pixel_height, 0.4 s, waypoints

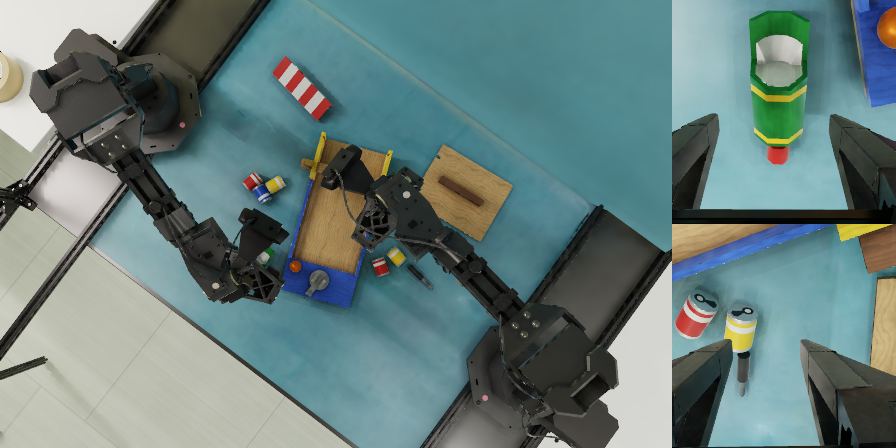R 96 939 69, 4 99 -11, 61 7 79, 34. L -159 988 -22, 6 99 11, 87 0 -50, 55. Camera 1068, 0 100 6, 100 0 0

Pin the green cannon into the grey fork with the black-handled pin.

R416271065470510456499 L252267077500500500501
